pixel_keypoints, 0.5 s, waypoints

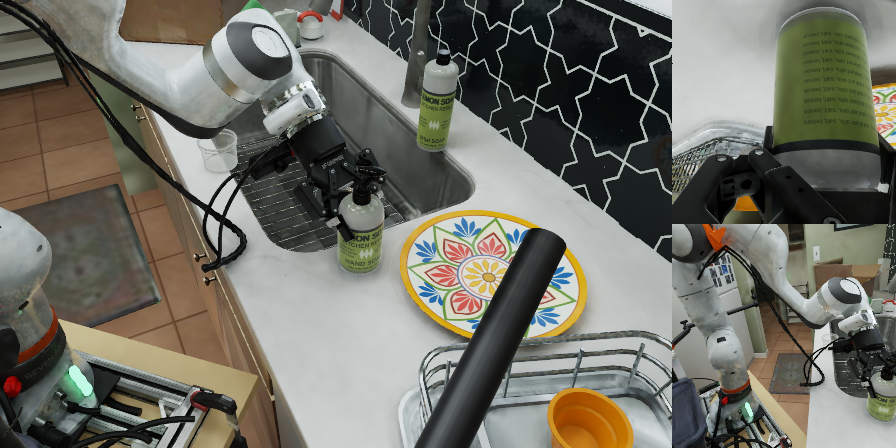R 43 0 804, 51 86 0, 74 -44 50, 67. Camera 884, 0 -74 -67

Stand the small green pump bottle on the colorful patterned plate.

R487351457518470469543449446
